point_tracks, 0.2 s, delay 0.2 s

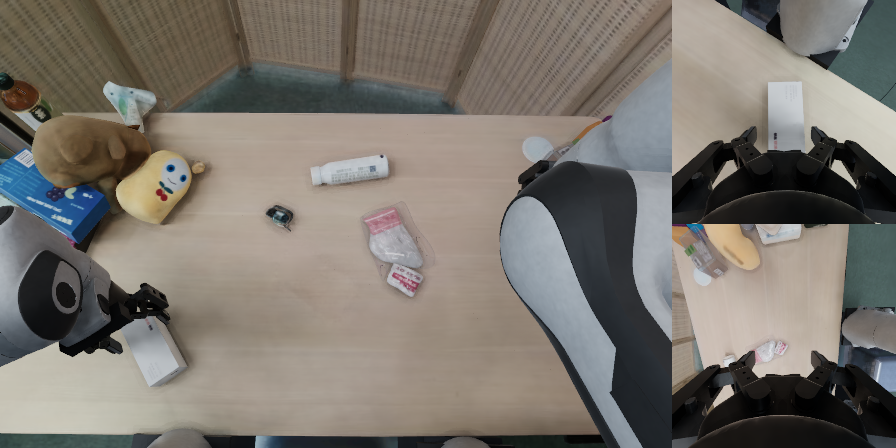R 239 24 513, -2 35 94, -5 94 -35, 85. L -352 199 717, 19 61 77, -83 52 -20, 85. Camera 797, 0 -36 -93
0: (573.1, 206.9, 0.401)
1: (515.2, 205.5, 0.532)
2: (524.3, 282.4, 0.495)
10: (99.0, 303.6, 0.624)
11: (115.1, 350.3, 0.706)
12: (168.7, 317.2, 0.727)

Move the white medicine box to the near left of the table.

10: (64.0, 288.6, 0.565)
11: (87.2, 341.3, 0.648)
12: (145.7, 304.1, 0.669)
